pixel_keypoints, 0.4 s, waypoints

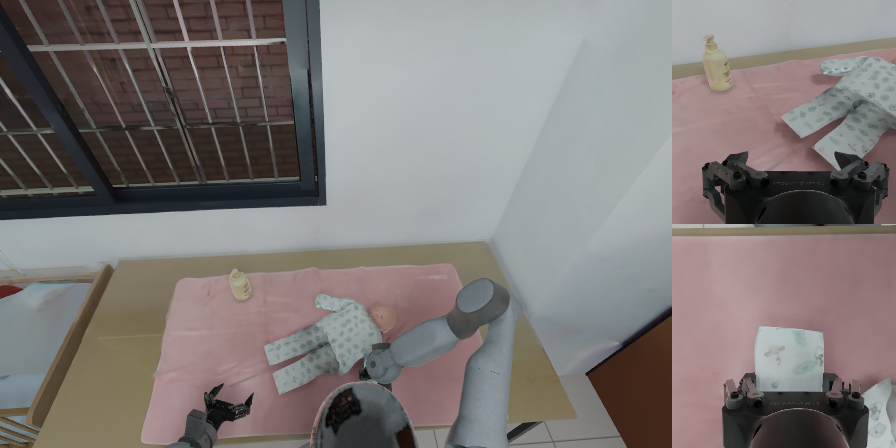R 137 544 1223, -1 49 87, -100 3 -3, 71. L -305 514 1073, 22 -17 96, 96 18 -19, 102. Camera 1307, 0 -69 -72

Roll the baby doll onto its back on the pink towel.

R545711512548716512533719510
